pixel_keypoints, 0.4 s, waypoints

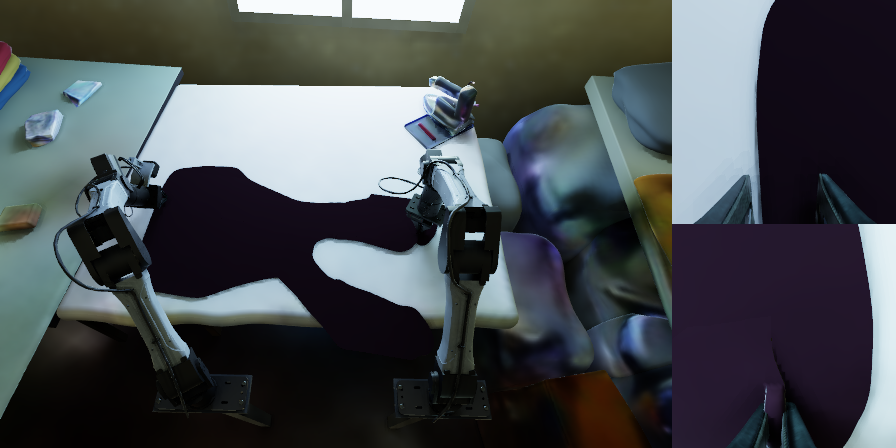R 242 8 1048, -2 56 83, 87 42 -26, 9. L -532 -81 1105, 10 -4 99, 99 8 -9, 33. Camera 917, 0 -53 -85

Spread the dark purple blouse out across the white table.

R605455426592490438598496439 L281444396316445412292450404
